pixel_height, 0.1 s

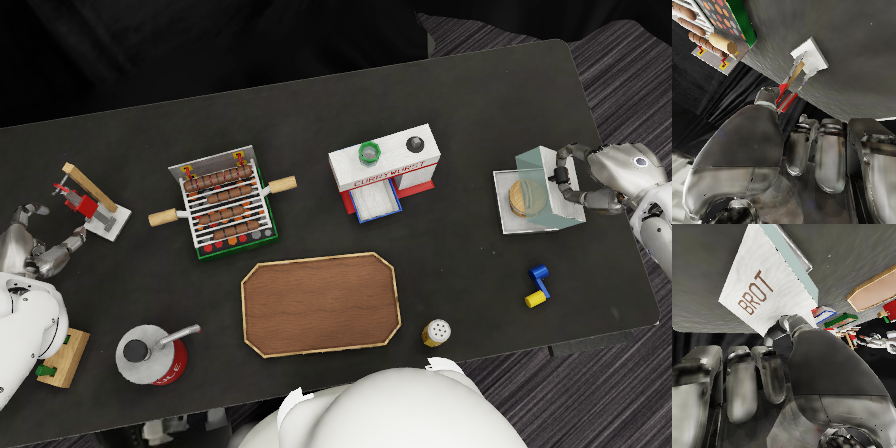R 383 942 379, -38 90 22, 0 24 -97, 25, tips -41 -84 199, -38 -118 200, -17 -80 100, 3 -81 93, 21 -87 83. L -451 945 292, 30 77 57, -88 0 47, 58, tips -41 70 201, -41 141 201, -12 80 100, 8 81 93, 26 87 83. Camera 1070, 0 95 30, 100 0 0

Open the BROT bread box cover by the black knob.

R577175130500500496475i500500500 L062226125500500500499t500500500i500500500
